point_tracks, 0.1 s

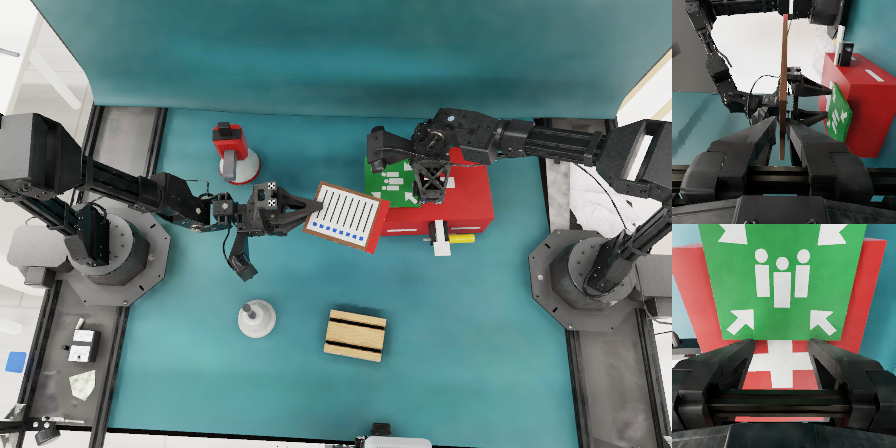R 174 -87 975, 0 34 94, 1 -94 34, 50. L -34 -28 858, 100 -6 0, 2 33 94, 5. Camera 988, 0 -34 -94
0: (434.1, 151.4, 0.863)
1: (423.7, 196.4, 0.963)
2: (422.0, 164.5, 0.987)
10: (248.4, 212.1, 0.858)
11: (317.0, 210.3, 0.869)
12: (316.2, 205.3, 0.846)

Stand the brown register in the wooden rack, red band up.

0: (442.8, 144.7, 0.832)
1: (428.8, 190.4, 0.934)
2: (427.9, 158.4, 0.956)
10: (247.2, 214.4, 0.859)
11: (315.6, 213.2, 0.869)
12: (315.0, 209.0, 0.850)
